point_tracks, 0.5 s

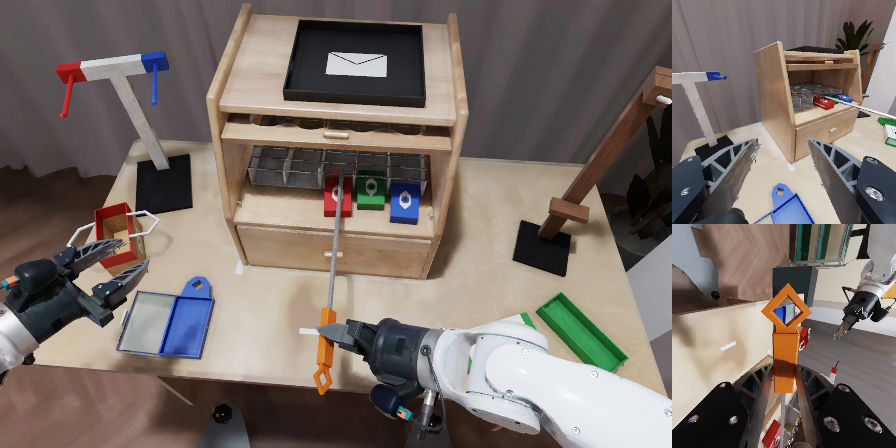R -15 159 632, -78 0 63, -55 -49 -68, 24. L -319 50 653, 56 -51 65, 82 48 -32, 60. Camera 821, 0 -56 -83
0: (395.7, 345.7, 0.556)
1: (333.7, 336.2, 0.647)
2: (316.9, 326.5, 0.617)
10: (48.9, 306.7, 0.574)
11: (145.0, 270.3, 0.640)
12: (110.4, 243.8, 0.666)

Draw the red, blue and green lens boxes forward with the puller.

0: (404.9, 355.2, 0.587)
1: (328.3, 333.1, 0.641)
2: (325.0, 328.4, 0.625)
10: (49.0, 306.8, 0.574)
11: (144.9, 270.3, 0.640)
12: (110.7, 244.0, 0.666)
